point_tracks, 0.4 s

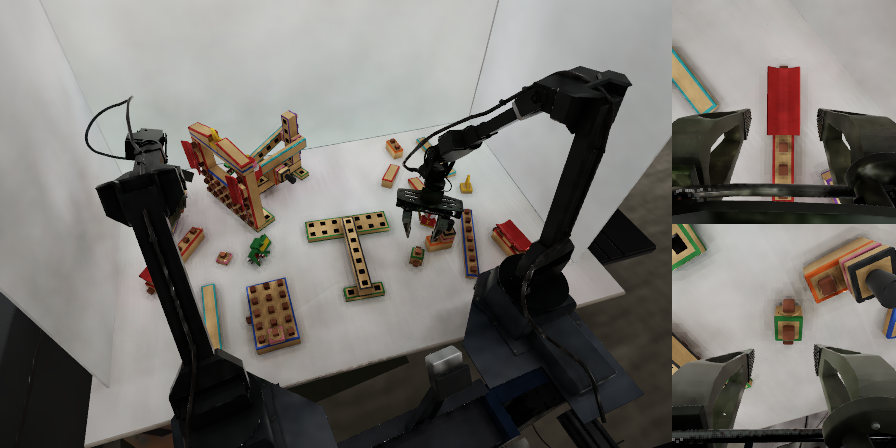R 205 27 944, -7 80 60, 96 21 -16, 50. L -414 19 881, -17 90 40, -93 -29 24, 56. Camera 828, -1 -65 -76
0: (431.5, 193.4, 0.872)
1: (406.1, 232.1, 0.949)
2: (435.1, 238.3, 0.938)
10: (152.3, 182.4, 0.833)
11: (139.5, 227.6, 0.890)
12: (166.9, 237.3, 0.872)

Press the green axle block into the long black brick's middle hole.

0: (431.4, 200.3, 0.876)
1: (406.6, 239.3, 0.951)
2: (435.7, 245.3, 0.939)
10: (152.2, 182.4, 0.833)
11: (139.5, 227.6, 0.890)
12: (166.9, 237.3, 0.872)
